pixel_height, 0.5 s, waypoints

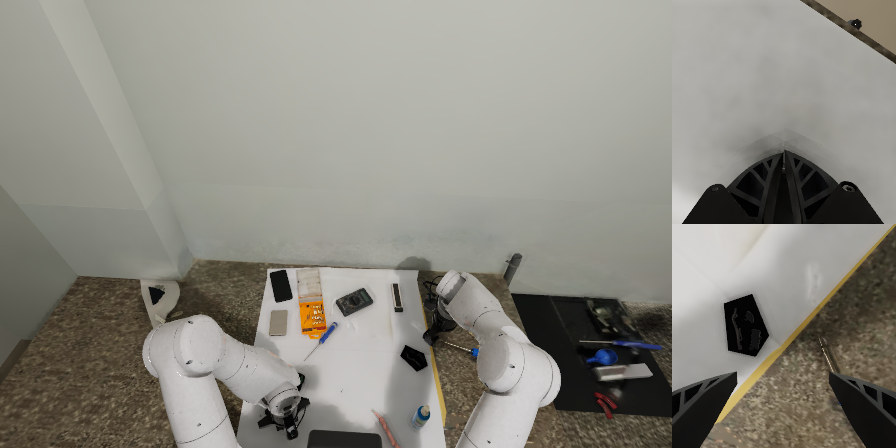R 352 1045 528, 0 100 1, 75 -1 66, 79. L -128 1158 299, -2 100 -7, -90 -4 -44, 11. Camera 1179, 1 71 70, 100 -2 0

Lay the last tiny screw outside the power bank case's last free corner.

R440336134500500500501 L286422039500500500501
